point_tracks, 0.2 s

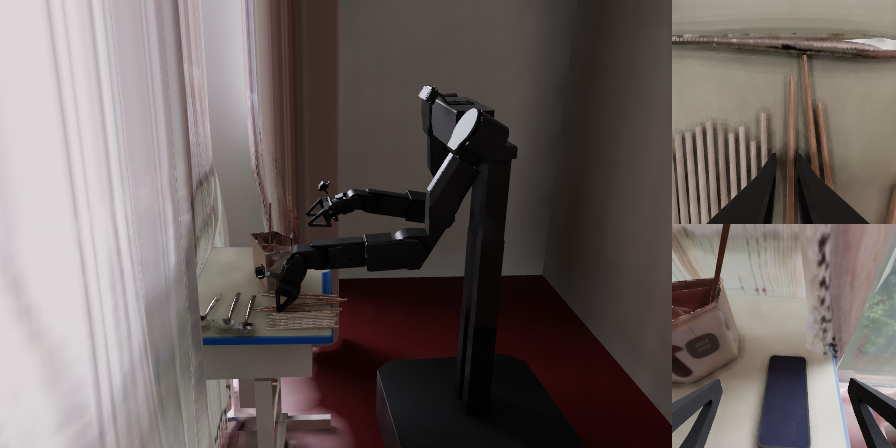R -90 -20 2141, -92 40 4, -11 -35 93, 99. L -164 245 1795, -35 88 31, -2 -34 94, 16. Camera 861, 0 -94 -34
0: (341.8, 204.8, 2.137)
1: (311.8, 224.3, 2.086)
2: (309.3, 212.7, 2.197)
10: (293.6, 272.2, 1.757)
11: (280.8, 304.3, 1.812)
12: (280.0, 310.0, 1.778)

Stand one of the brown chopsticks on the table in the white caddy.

0: (341.6, 204.0, 2.135)
1: (311.5, 223.5, 2.084)
2: (309.0, 212.0, 2.195)
10: (293.8, 273.6, 1.760)
11: (280.9, 305.6, 1.815)
12: (280.2, 311.4, 1.781)
